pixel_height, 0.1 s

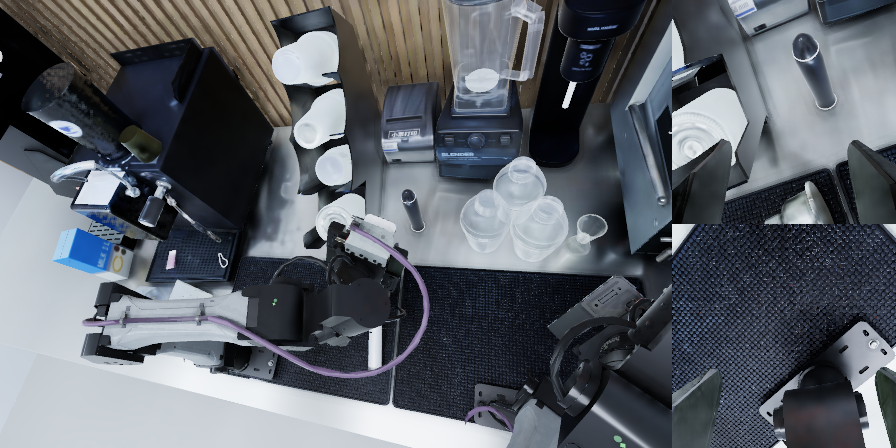R 183 574 54, 41 83 37, 57 8 -82, 87. L -113 549 241, 33 30 89, 87 27 -41, 67. Camera 810, -28 85 44, 95 32 0

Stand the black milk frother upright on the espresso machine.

R612351236500500500500 L410244201501491482499
